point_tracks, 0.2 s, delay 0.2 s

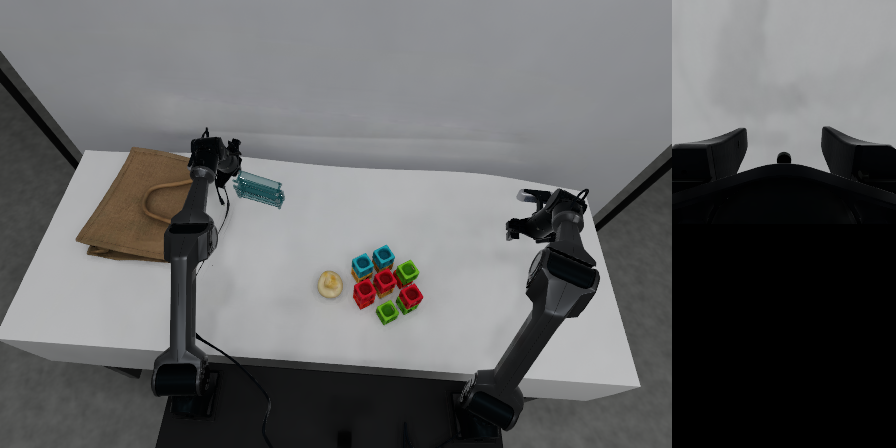R 507 35 1109, 0 35 94, -99 -11 4, 69. L -301 -163 1236, 5 10 99, -31 95 -8, 6. Camera 1101, 2 -50 -86
0: (545.3, 221.3, 0.997)
1: (540.9, 238.9, 1.107)
2: (507.4, 235.2, 1.111)
10: (222.7, 159.2, 1.116)
11: (234.2, 173.6, 1.235)
12: (237.1, 165.5, 1.237)

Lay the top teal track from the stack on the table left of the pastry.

0: (545.2, 221.3, 0.997)
1: (541.0, 239.0, 1.107)
2: (507.2, 235.2, 1.111)
10: (221.4, 156.6, 1.107)
11: (233.8, 169.2, 1.226)
12: (236.0, 162.9, 1.227)
